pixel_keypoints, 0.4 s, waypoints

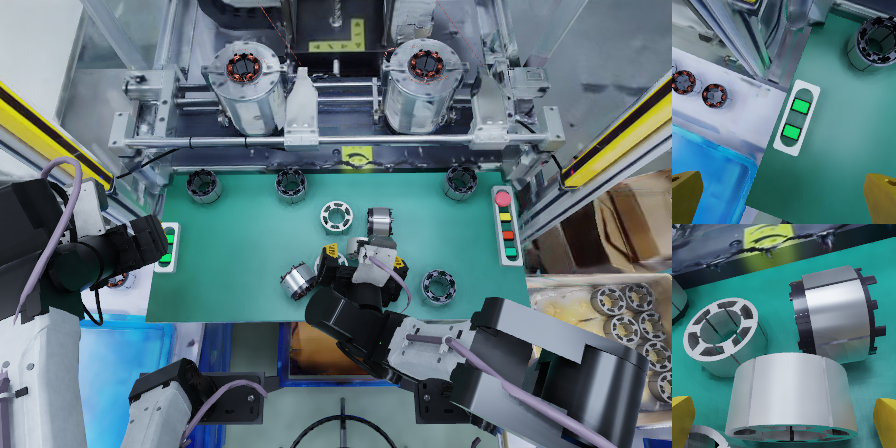R 45 54 723, 0 -66 75, 98 16 14, 92. L -321 31 596, -15 -13 98, 94 -33 10, 85. Camera 944, -1 -34 -94

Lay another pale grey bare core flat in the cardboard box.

R528624511495538512556553510 L249557500321512501248551500
